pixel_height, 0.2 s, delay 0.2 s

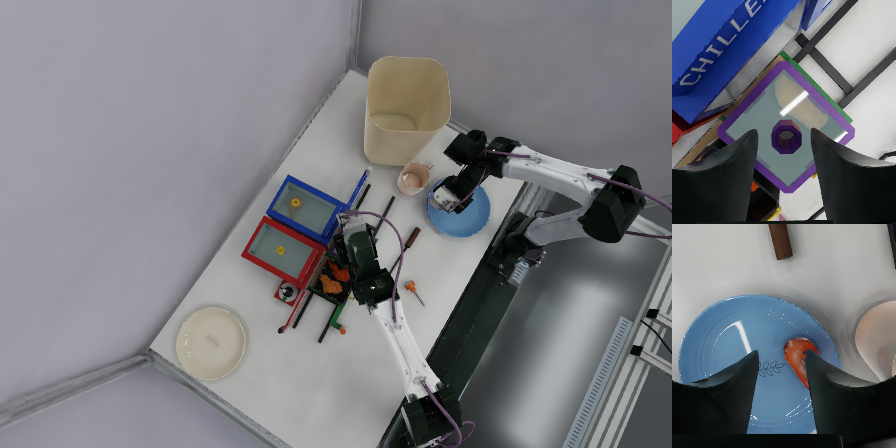R 328 915 228, -38 81 -45, -68 9 73, 43. L 45 893 103, -20 77 61, 95 0 31, 50. Camera 986, 0 98 18, 100 0 0

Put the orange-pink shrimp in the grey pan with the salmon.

R454189088518508496501 L352245094500500500499
